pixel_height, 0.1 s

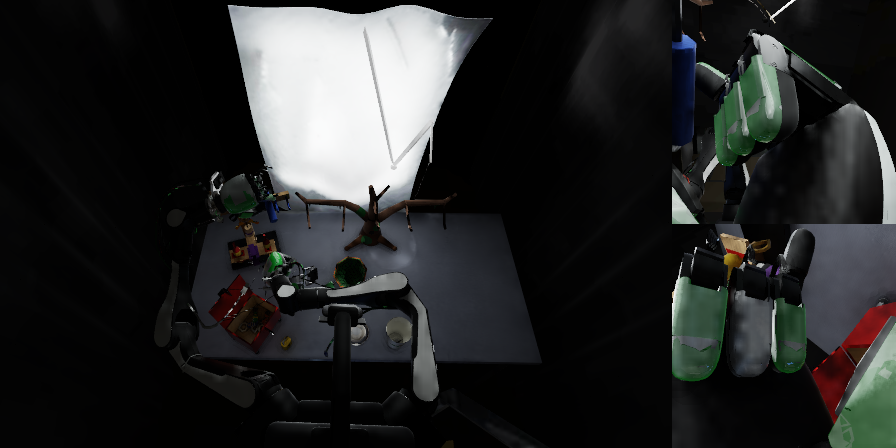R -144 1151 556, 8 100 1, 59 -4 -80, 56, tips 37 114 70, 42 32 76, 23 75 5, 37 73 -8, 46 76 -27. L -201 889 671, 63 76 17, 74 -65 16, 19, tips 22 -94 80, 22 -48 82, 17 -74 18, 35 -74 8, 51 -73 -3. Camera 1291, 0 83 56, 100 0 0

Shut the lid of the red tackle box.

R284278153488498515511t500501500i500499500 L268202402500500500481t500500500i500500500
